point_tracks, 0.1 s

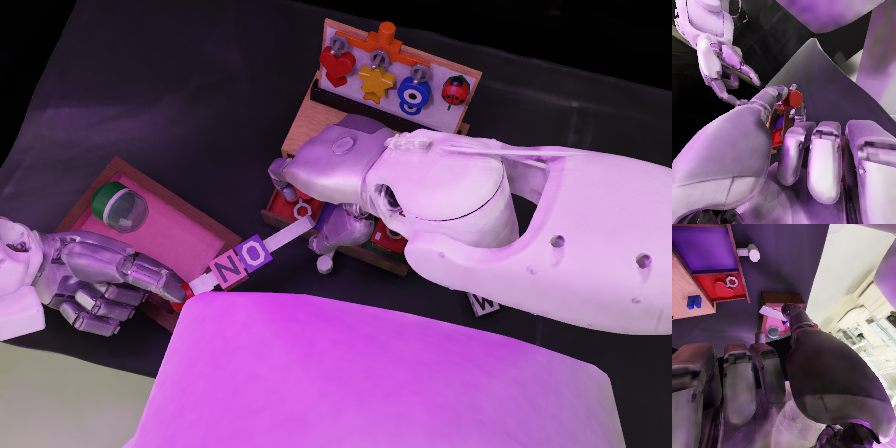R -29 -8 623, -20 36 91, 45 86 -24, 47, tips -53 -67 201, -50 -124 200, -26 -77 97, -6 -78 92, 12 -86 82. L -164 79 627, 92 38 -11, 0 27 96, 18, tips -45 83 193, -43 113 194, -27 81 95, -5 83 90, 13 89 80. Camera 794, 0 -28 -96
0: (330.9, 165.3, 0.513)
1: (295.4, 189.3, 0.631)
2: (323.1, 243.6, 0.614)
3: (-0.053, -0.067, 0.201)
4: (-0.050, -0.124, 0.200)
5: (-0.026, -0.077, 0.097)
6: (-0.006, -0.078, 0.092)
7: (0.012, -0.086, 0.082)
10: (84.9, 253.8, 0.640)
11: (186.8, 300.2, 0.645)
12: (177.6, 294.9, 0.608)
13: (-0.045, 0.083, 0.193)
14: (-0.043, 0.113, 0.194)
15: (-0.027, 0.081, 0.095)
16: (-0.005, 0.083, 0.090)
17: (0.013, 0.089, 0.080)

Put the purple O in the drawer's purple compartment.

0: (268.3, 182.8, 0.484)
1: (248.1, 206.0, 0.603)
2: (280.8, 262.8, 0.585)
4: (-0.049, -0.124, 0.200)
10: (84.8, 253.8, 0.640)
11: (184.6, 298.9, 0.636)
12: (179.8, 296.1, 0.617)
13: (-0.044, 0.083, 0.193)
15: (-0.027, 0.081, 0.094)
